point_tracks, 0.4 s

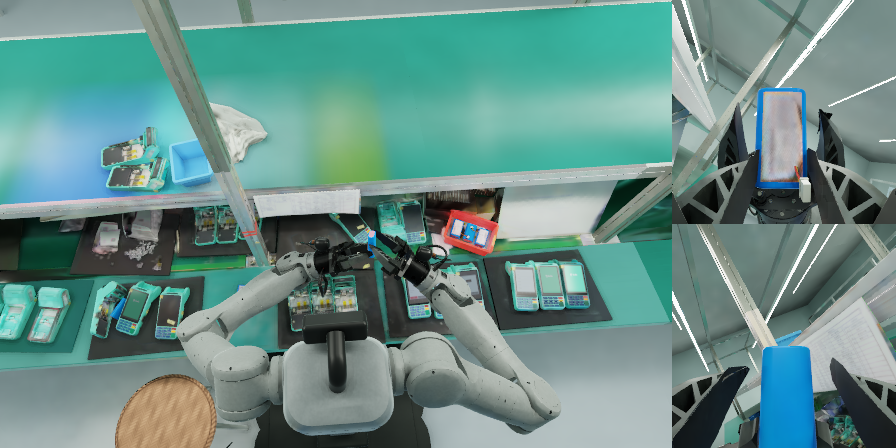R 103 44 1092, -81 -58 -9, 27 -50 82, 67. L 92 70 1111, 86 -28 -44, -26 51 -82, 36. Camera 1327, -2 -48 -88
0: (409.6, 265.7, 1.103)
1: (371.2, 249.2, 1.056)
2: (377.4, 231.8, 1.127)
10: (332.4, 259.9, 1.163)
11: (367.7, 255.3, 1.088)
12: (371.6, 243.9, 1.134)

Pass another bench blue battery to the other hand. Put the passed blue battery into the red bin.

0: (408.3, 265.5, 1.100)
1: (369.9, 249.2, 1.051)
2: (376.0, 231.4, 1.124)
10: (333.1, 258.9, 1.157)
11: (368.9, 252.9, 1.086)
12: (371.9, 244.2, 1.121)
